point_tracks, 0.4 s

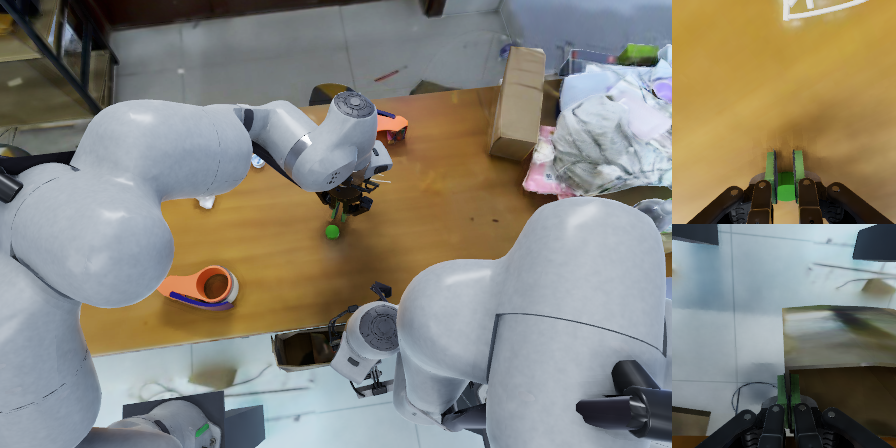R 47 255 968, -7 30 95, -97 22 -14, 4. L 10 -25 1002, -6 49 87, 91 38 -15, 17. Camera 956, 0 -33 -94
0: (364.0, 335.2, 0.854)
1: (362.3, 337.0, 0.970)
2: (351.8, 339.8, 0.967)
10: (344.1, 183.5, 0.897)
11: (347.6, 216.4, 0.999)
12: (332.8, 210.3, 1.004)

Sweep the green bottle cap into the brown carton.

0: (364.0, 335.2, 0.854)
1: (361.4, 337.2, 0.970)
2: (352.8, 339.5, 0.967)
10: (323.7, 218.4, 0.868)
11: (328.0, 248.1, 0.970)
12: (313.4, 240.9, 0.976)
